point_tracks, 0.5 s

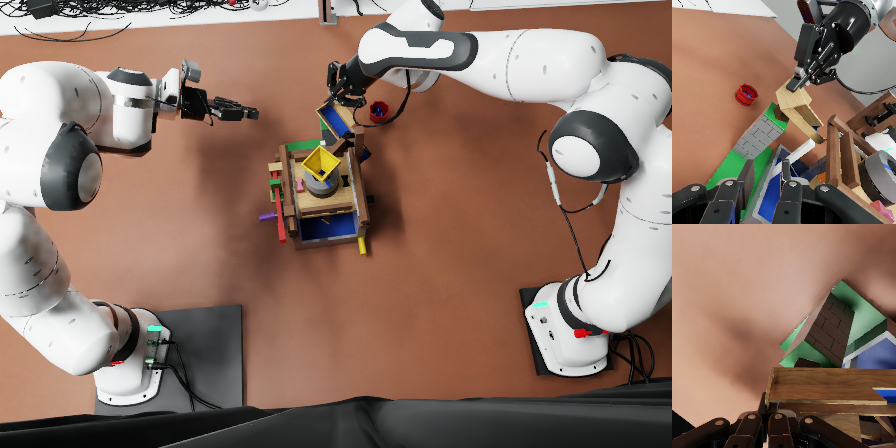R -16 -310 1157, -60 34 73, 60 79 13, 4. L -208 -275 1141, 92 7 38, 30 46 -83, 27. Camera 1171, -1 -35 -94
0: (359.7, 73.7, 1.069)
1: (326.6, 97.1, 1.155)
2: (332.4, 105.0, 1.158)
10: (202.5, 105.3, 1.096)
11: (253.8, 116.0, 1.121)
12: (250.9, 111.0, 1.160)

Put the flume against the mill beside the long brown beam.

0: (361.2, 84.3, 1.059)
1: (330.8, 98.2, 1.156)
2: (333.1, 106.0, 1.157)
10: (202.5, 105.4, 1.096)
11: (253.8, 116.0, 1.121)
12: (251.0, 111.0, 1.160)
